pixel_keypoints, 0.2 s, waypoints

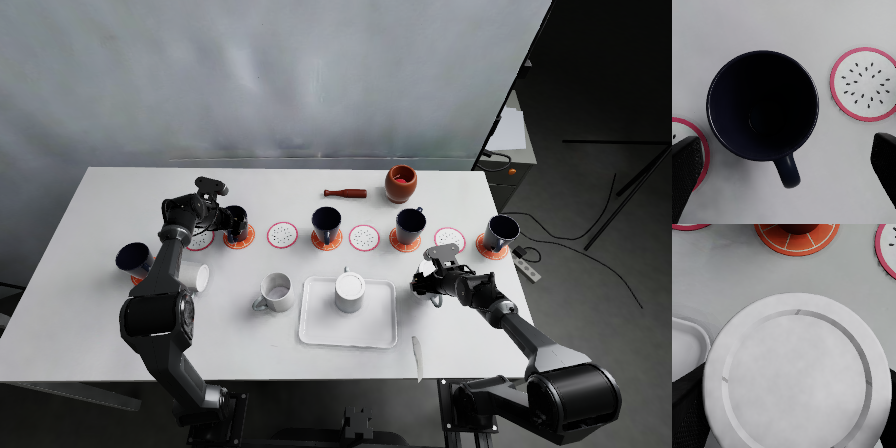R 251 138 927, -14 2 99, 98 -16 14, 79. L -300 -11 963, 19 6 98, 95 24 -20, 99. Camera 952, 0 -55 -84

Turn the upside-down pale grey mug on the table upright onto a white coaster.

R611575473576568475597566474 L382512466430508463386509473
